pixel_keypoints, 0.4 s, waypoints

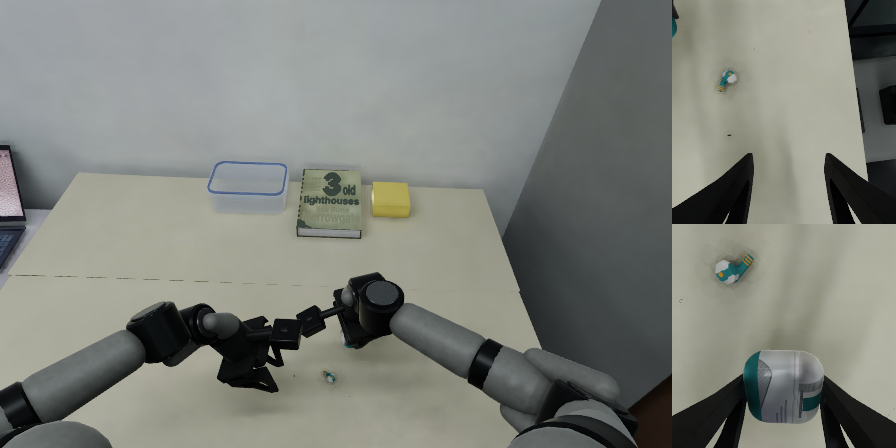R 37 212 894, -3 66 75, -29 -72 63, 45. L -103 252 773, 50 67 54, -10 67 -74, 44. Camera 849, 3 -72 -69

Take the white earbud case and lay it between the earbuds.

R517616523522674532520661501 L392666496431752501439696504
